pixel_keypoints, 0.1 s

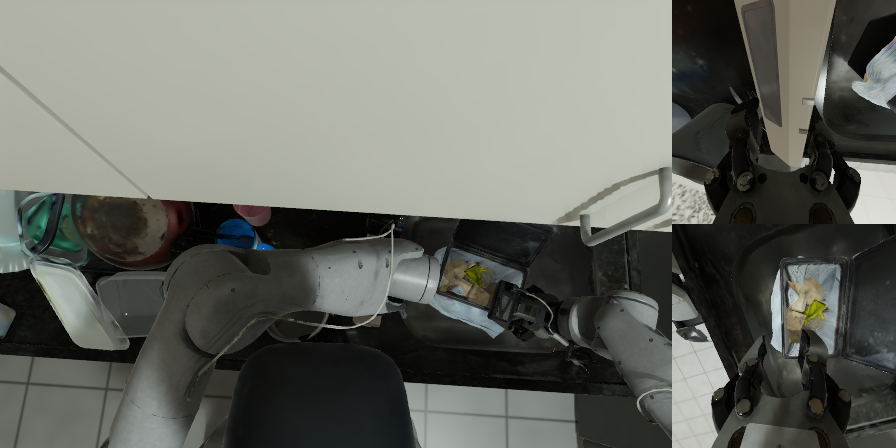R 321 164 1014, -51 2 86, 35 -91 23, 46. L 75 116 1064, -13 15 98, 97 21 10, 60. Camera 1112, 0 -25 -97

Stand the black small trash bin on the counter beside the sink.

R718638500660648501668605499 L550580499546587498527580501
